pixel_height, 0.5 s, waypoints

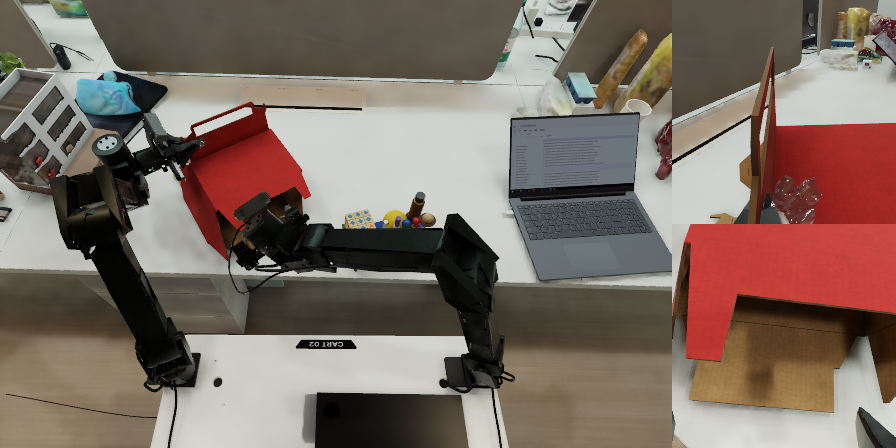R -144 753 445, -41 65 65, 79 -10 60, 89. L -314 702 661, 84 1 54, 54 4 -84, 3. Camera 869, 1 85 53, 100 -2 0

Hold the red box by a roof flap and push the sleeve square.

R255253049510497501501 L198141166500500500497
